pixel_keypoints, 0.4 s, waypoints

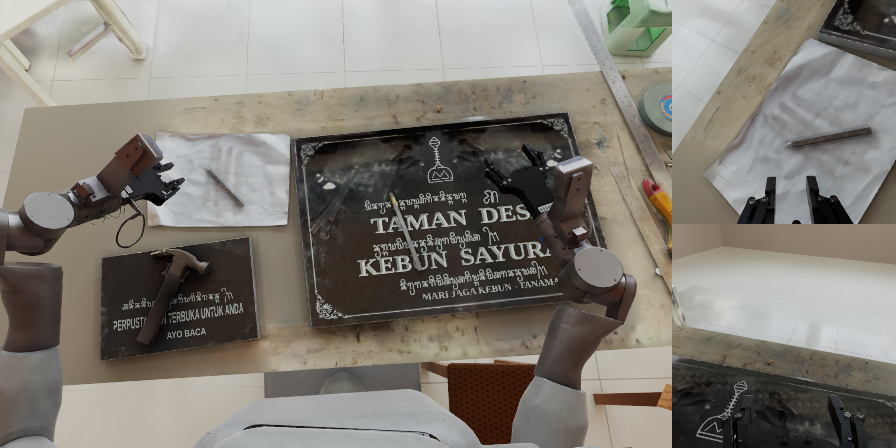R 324 -127 779, -29 -81 51, 95 -31 4, 70. L -316 -95 802, 41 -34 85, 59 80 4, 28. Camera 855, -2 -26 -96

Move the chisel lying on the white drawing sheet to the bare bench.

L299427512352443520347412520
